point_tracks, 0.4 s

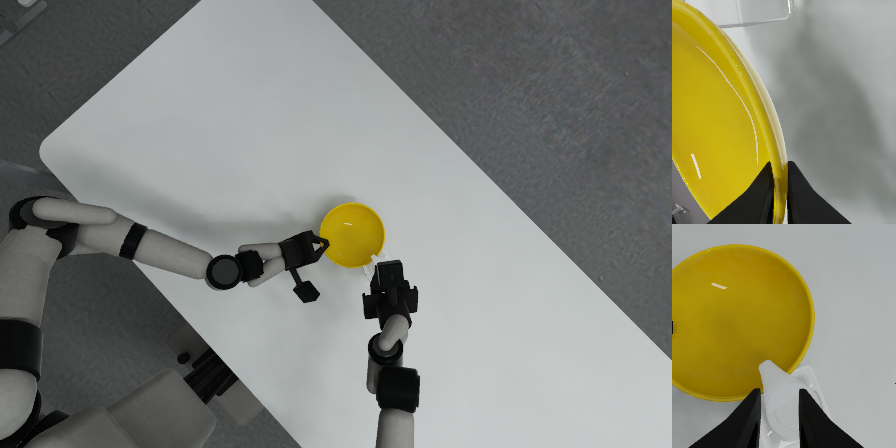R 94 95 786, -10 -63 77, 99 -14 1, 18. L -28 46 879, 68 -16 72, -67 27 69, 6. Camera 960, 0 -8 -100
0: (394.4, 318.9, 0.694)
1: (372.6, 271.8, 0.786)
2: (391.2, 269.2, 0.786)
10: (283.2, 255.6, 0.793)
11: (320.3, 245.4, 0.888)
12: (327.7, 242.7, 0.870)

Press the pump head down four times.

0: (402.4, 353.5, 0.667)
1: (361.5, 302.3, 0.758)
2: (416.8, 295.0, 0.758)
10: (279.0, 250.6, 0.794)
11: (317.5, 240.9, 0.886)
12: (323.1, 238.8, 0.873)
